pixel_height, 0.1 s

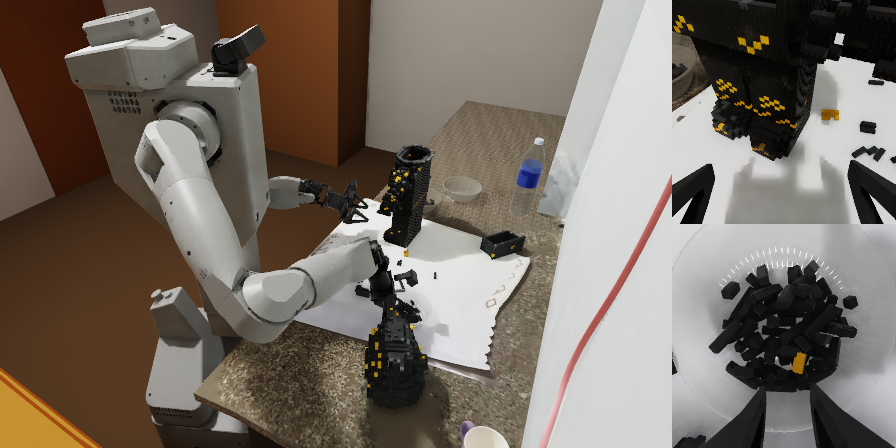R 159 912 905, 34 94 2, -4 3 -100, 30. L 107 842 1302, 92 38 -6, -7 2 -100, 89. Camera 964, 0 56 83, 100 0 0

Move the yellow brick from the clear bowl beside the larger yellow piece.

R392306053498501500497 L365213122500500500500
